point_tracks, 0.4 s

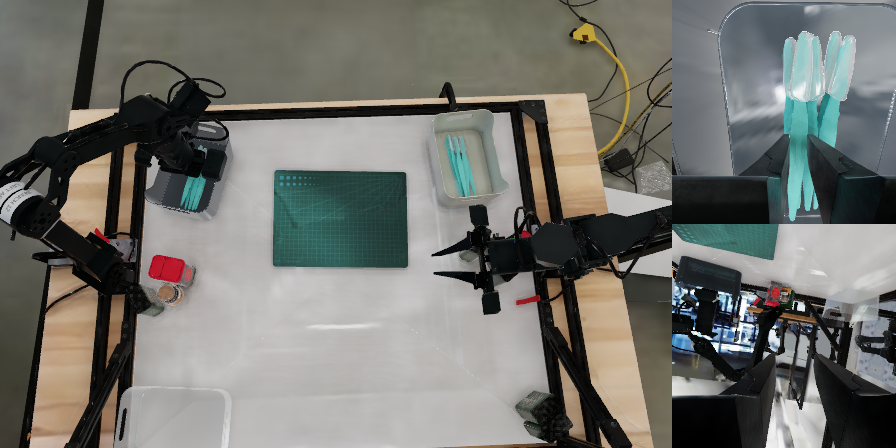R 177 68 826, -94 13 30, 11 99 -9, 24. L -317 -113 1050, -1 27 96, 98 20 -5, 10. Camera 1017, 1 -26 -97
0: (513.2, 255.7, 0.790)
1: (437.8, 250.7, 0.829)
2: (441.1, 276.5, 0.824)
10: (173.4, 149.1, 0.934)
11: (197.4, 173.4, 1.049)
12: (184.0, 170.6, 1.051)

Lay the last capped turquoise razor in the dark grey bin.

0: (513.2, 255.8, 0.790)
1: (437.7, 250.6, 0.828)
2: (441.1, 276.7, 0.824)
10: (173.9, 149.0, 0.935)
11: (199.7, 174.3, 1.050)
12: (181.7, 170.6, 1.051)
